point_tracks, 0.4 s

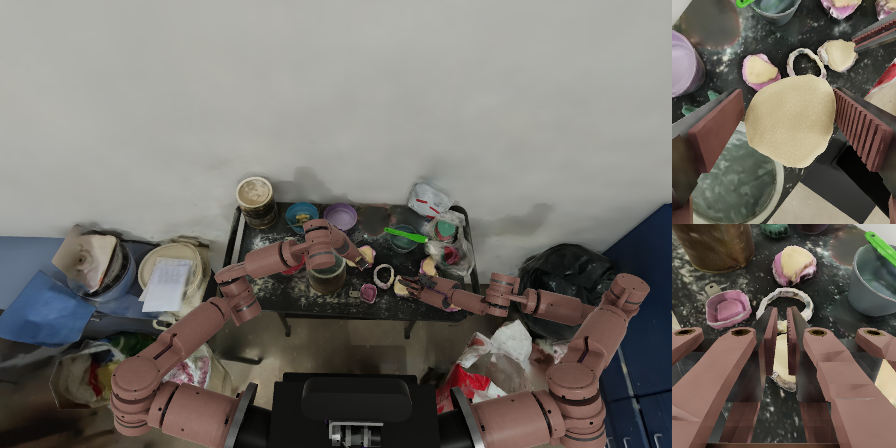R 214 178 1300, -56 -11 82, 65 -67 35, 7. L 67 90 1230, 34 26 90, 56 71 -42, 63. Camera 1317, -2 -49 -87
0: (433.0, 290.0, 1.201)
1: (401.7, 283.9, 1.295)
2: (406.9, 277.7, 1.304)
10: (345.7, 246.0, 1.121)
11: (367.0, 265.0, 1.212)
12: (350.6, 244.1, 1.247)

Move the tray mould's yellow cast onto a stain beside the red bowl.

0: (440.7, 261.2, 1.213)
1: (407.0, 268.1, 1.300)
2: (416.2, 252.0, 1.325)
10: (322.6, 239.9, 1.129)
11: (342.4, 254.1, 1.228)
12: (334.5, 243.4, 1.246)
